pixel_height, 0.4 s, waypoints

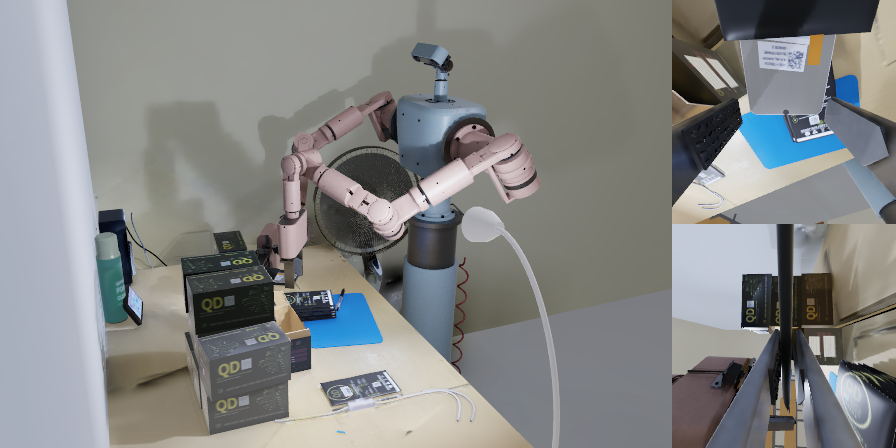R -228 748 1665, -14 0 -99, -1 100 0, 10. L -118 745 1601, 0 100 0, 20 0 98, 79. Camera 890, 0 34 94, 100 0 0

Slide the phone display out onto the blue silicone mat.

R258269142500500500490 L287275149500501501495
